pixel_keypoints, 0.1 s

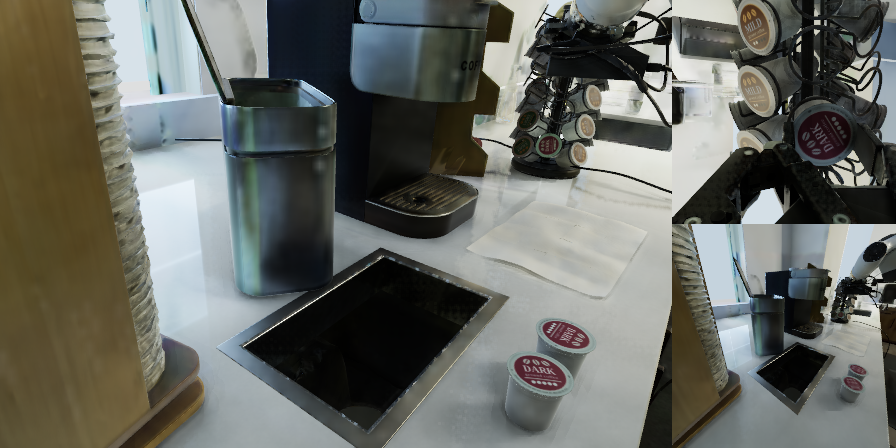R 451 -332 834, 31 -5 95, -94 -18 30, 49. Camera 297, 4 -91 -42

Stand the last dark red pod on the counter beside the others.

R761188465762226471727224468
